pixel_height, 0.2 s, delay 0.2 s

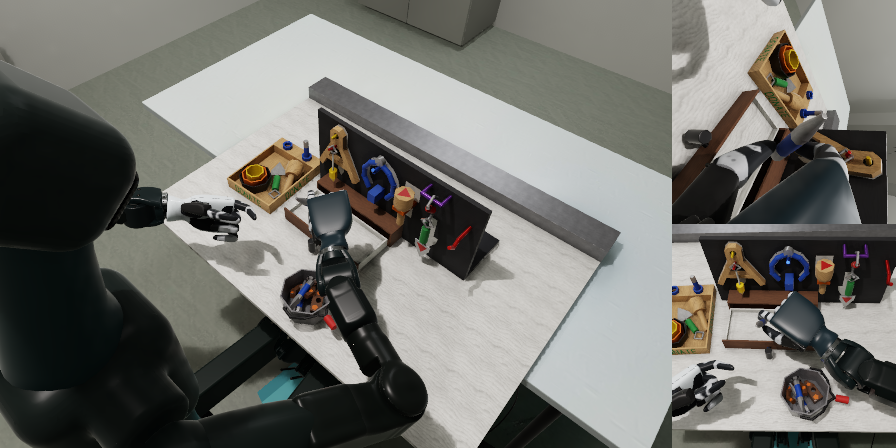R -54 766 681, -31 52 80, 4 -83 55, 15, tips -7 75 198, 0 110 196, -12 80 139, -35 88 135, -57 99 133. L -187 736 616, 74 -36 -56, 66 53 53, 40, tips -17 76 182, -7 168 173, 5 111 123, 28 117 119, 51 127 115. Camera 942, 0 77 63, 100 0 0

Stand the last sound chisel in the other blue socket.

R311213192499505535485t500500500r500500500 L258234197466504490499t500501500i500500500
